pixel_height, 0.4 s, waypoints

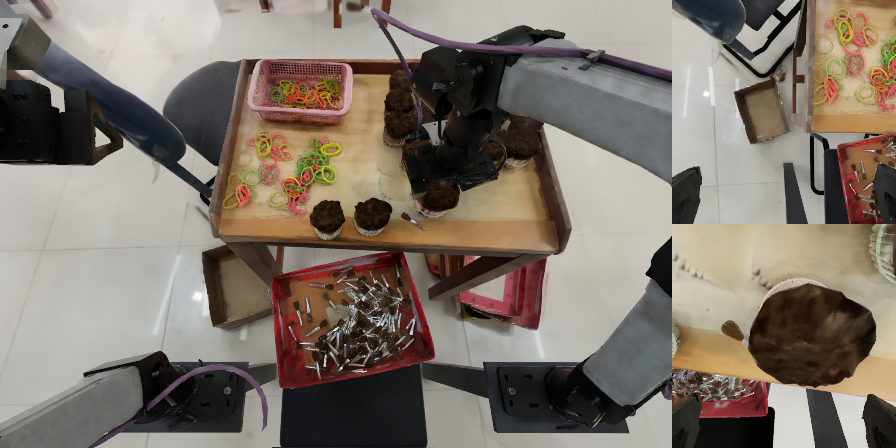R 184 481 267, 5 100 -7, 98 -4 18, 83. L -296 280 217, 2 89 45, 100 -2 0, 90. Camera 578, 0 92 38, 100 0 0

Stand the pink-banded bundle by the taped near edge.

R446182095504498503501 L070141298500500500500
